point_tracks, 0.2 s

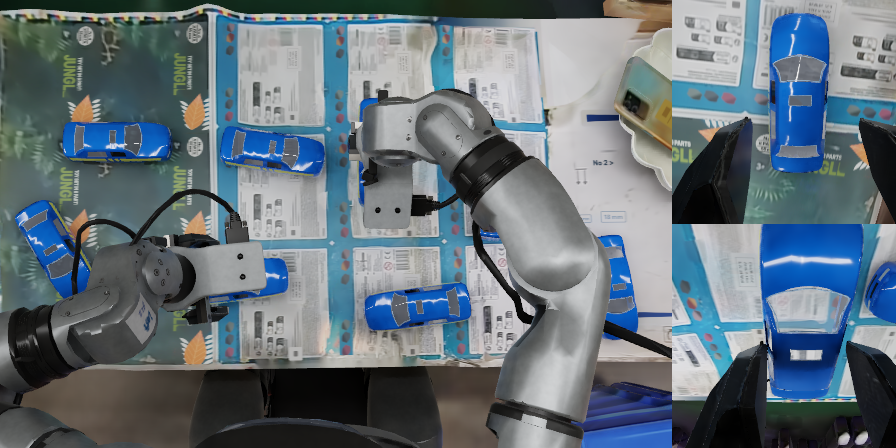R 50 -87 795, -2 -3 100, -100 0 -2, 43. L -131 62 784, 29 9 95, 14 98 -14, 60. Camera 865, 3 -13 -99
0: (390.7, 137.5, 0.675)
1: (407.7, 147.1, 0.795)
2: (352.5, 147.0, 0.794)
10: (162.5, 277.9, 0.670)
11: (223.3, 315.4, 0.779)
12: (215.1, 244.5, 0.789)

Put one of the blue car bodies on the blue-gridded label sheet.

0: (390.2, 138.1, 0.675)
1: (404.3, 147.3, 0.796)
2: (354.7, 147.2, 0.794)
10: (162.6, 277.9, 0.670)
11: (223.4, 315.4, 0.779)
12: (215.2, 244.5, 0.790)
